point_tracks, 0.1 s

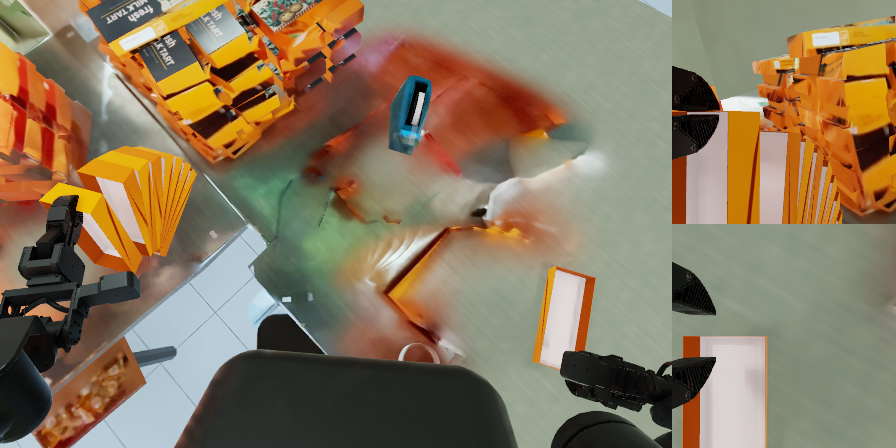R 516 321 822, 0 24 97, 30 -93 23, 37. L -470 -37 675, -18 -82 54, -10 56 82, 2. Camera 973, 0 -24 -97
0: (614.7, 382.0, 0.705)
1: (573.1, 386.5, 0.815)
2: (577.4, 359.5, 0.828)
10: (55.6, 262.2, 0.610)
11: (73.1, 206.5, 0.684)
12: (67.3, 199.0, 0.666)

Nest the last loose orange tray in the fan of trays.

0: (608.7, 380.8, 0.720)
1: (568.5, 385.4, 0.830)
2: (572.8, 358.8, 0.843)
10: (59.6, 259.2, 0.617)
11: (76.0, 203.9, 0.689)
12: (70.7, 197.0, 0.673)
